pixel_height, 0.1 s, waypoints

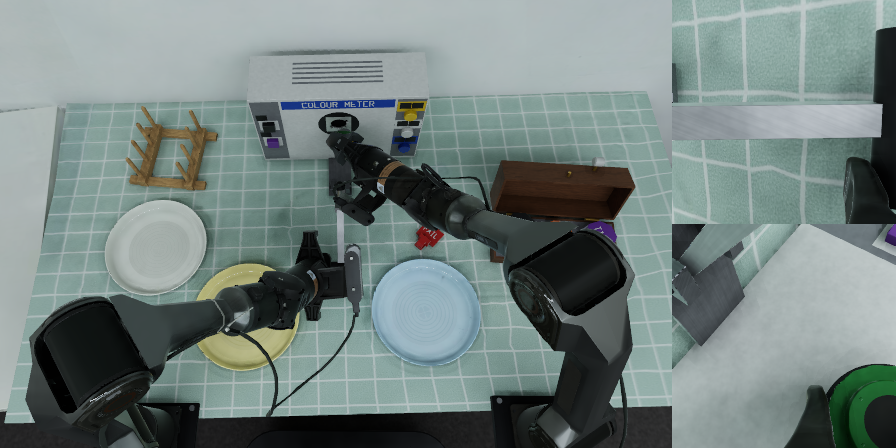R -5 743 449, -58 44 69, -58 -82 4, 50. L -38 825 260, 23 85 48, 1 49 -87, 18. Camera 858, -2 92 38, 100 2 0

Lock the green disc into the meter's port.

R341145121501500502459 L325268032500500499482
